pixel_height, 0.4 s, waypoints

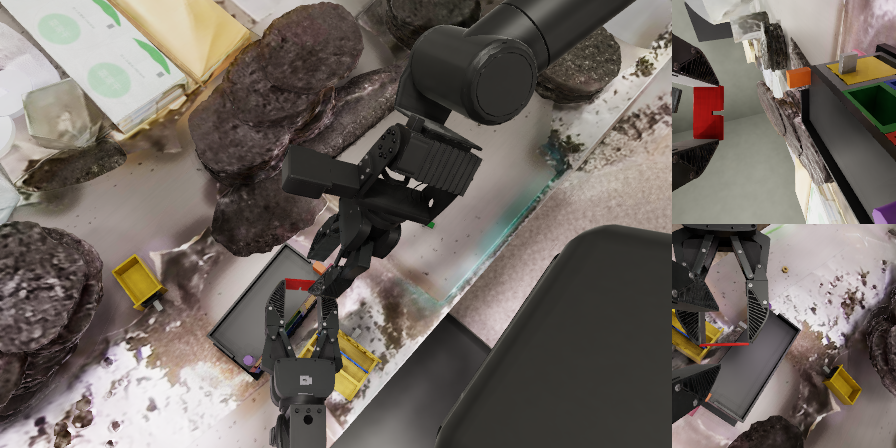R -24 659 153, -47 84 -29, -5 30 95, 49. L -49 702 133, -4 28 96, -97 -23 3, 51. Camera 946, 0 95 31, 100 0 0

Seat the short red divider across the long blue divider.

R307278261503500500468 L302290244500500500459
